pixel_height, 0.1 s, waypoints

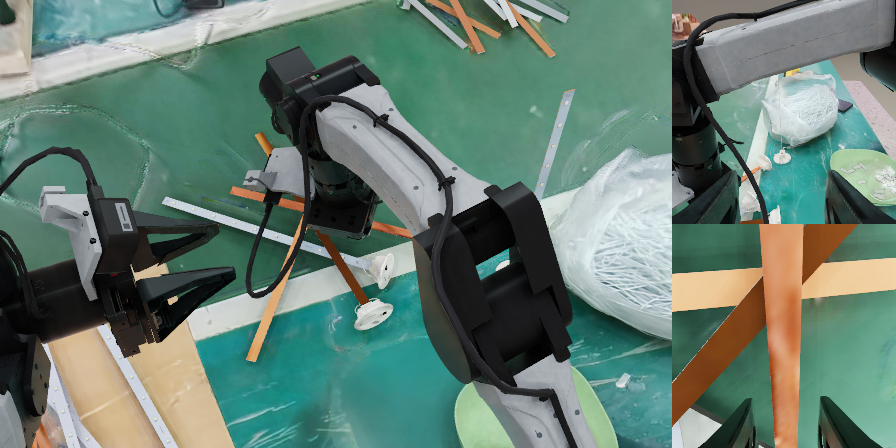R -1 825 528, 14 98 13, 28 -16 94, 32. L -119 594 350, 93 6 37, 37 -2 -93, 43. Camera 848, -2 84 53, 100 3 0

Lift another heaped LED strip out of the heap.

R358220023500500499495 L208252256501500501501
